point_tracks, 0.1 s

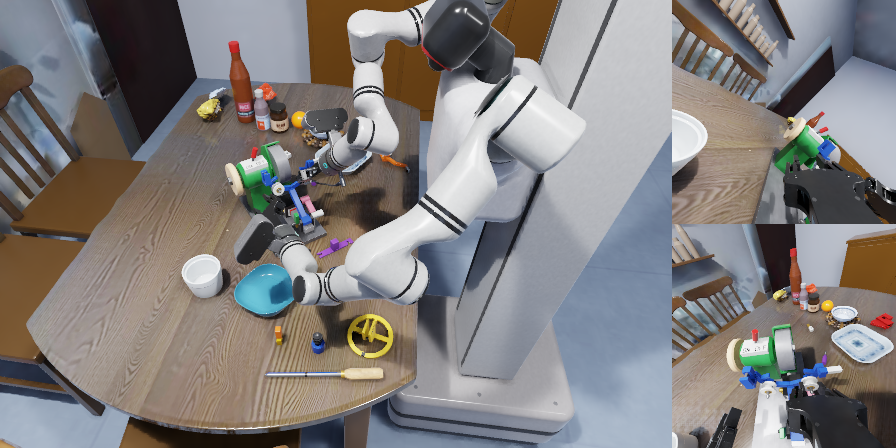R -70 -114 1062, -41 15 90, 87 -23 44, 29. L -171 -42 990, -42 -49 76, 58 -79 -19, 37. Camera 807, -1 -70 -71
0: (327.1, 165.6, 0.954)
1: (299.5, 180.5, 1.051)
2: (317.1, 177.0, 1.073)
10: (279.5, 232.1, 0.899)
11: (269.6, 196.4, 0.984)
12: (256.4, 215.8, 0.995)

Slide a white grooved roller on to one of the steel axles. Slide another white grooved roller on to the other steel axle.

0: (326.5, 164.1, 0.953)
1: (303.6, 177.9, 1.055)
2: (310.7, 176.5, 1.064)
